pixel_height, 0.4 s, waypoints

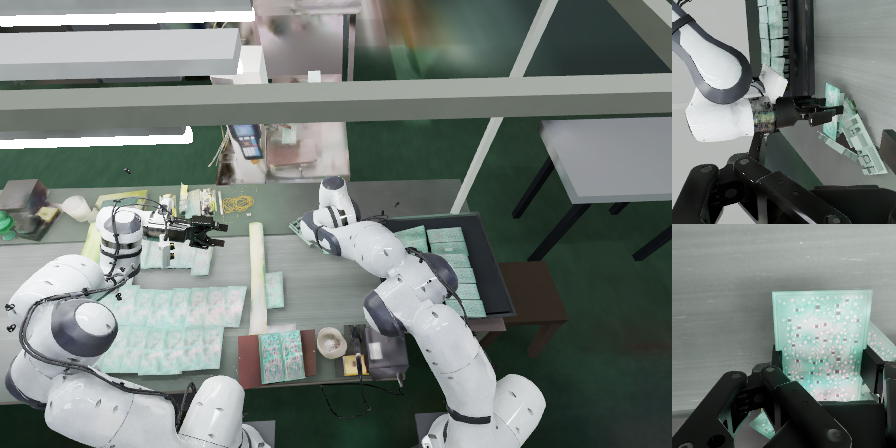R -12 1215 752, -3 100 0, -100 -3 0, 60. L -336 994 636, 94 34 4, -34 94 -1, 88. Camera 1250, 0 82 57, 100 0 0

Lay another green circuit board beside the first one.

R328243078500498500459 L226236256500500500499
